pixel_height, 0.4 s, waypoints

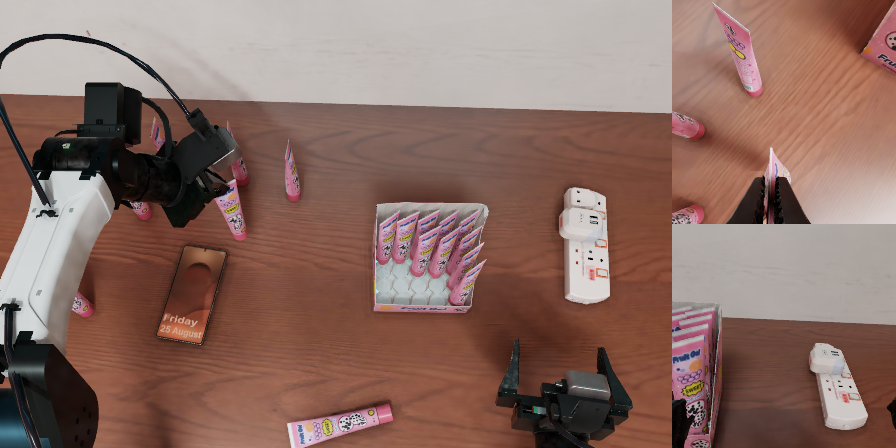R 270 682 157, 16 6 99, 98 -15 -15, 96. L -167 681 393, 55 77 33, 53 -2 -85, 4. Camera 878, 0 90 44, 100 0 0

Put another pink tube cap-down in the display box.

R557355196500500500500 L309236225504501499496
